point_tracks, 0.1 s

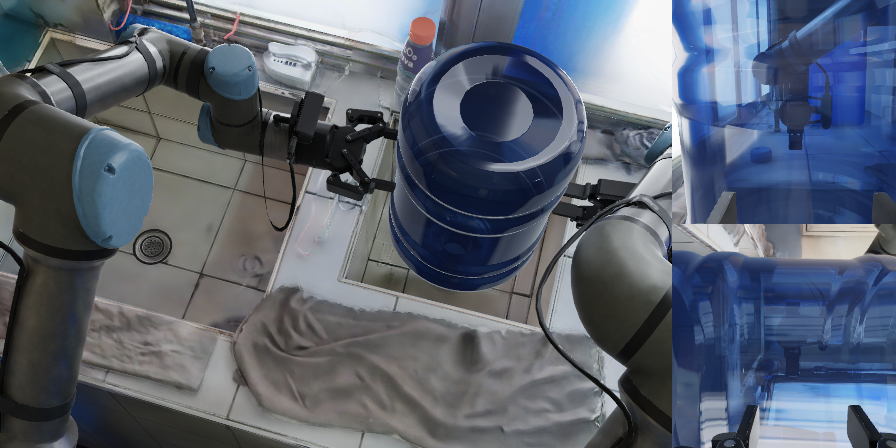R 345 -39 1272, -97 -23 11, -1 -42 -91, 60. L 103 -96 1300, 97 22 -11, -24 88 -41, 88. Camera 1452, 0 -44 -90
0: (641.5, 216.5, 1.259)
1: (556.1, 210.1, 1.309)
2: (568.8, 186.7, 1.236)
10: (327.5, 146.6, 1.313)
11: (394.7, 192.3, 1.278)
12: (409.2, 133.7, 1.322)

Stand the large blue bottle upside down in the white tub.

0: (642.0, 217.4, 1.263)
1: (556.8, 211.0, 1.312)
2: (569.5, 187.7, 1.239)
10: (325.8, 148.1, 1.317)
11: (392.8, 193.8, 1.282)
12: (407.3, 135.3, 1.326)
